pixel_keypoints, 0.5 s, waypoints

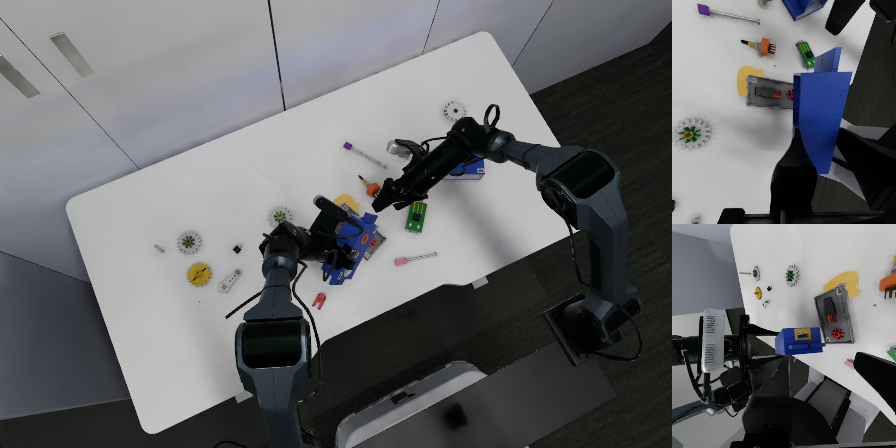R 112 -42 1108, -65 56 52, 57 -8 81, 82. L 10 53 1110, 47 9 88, 76 47 -45, 46. Camera 1229, 2 -26 -96

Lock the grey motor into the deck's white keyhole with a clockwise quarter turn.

R600373498550430530581412516 L487535491516546507499522492
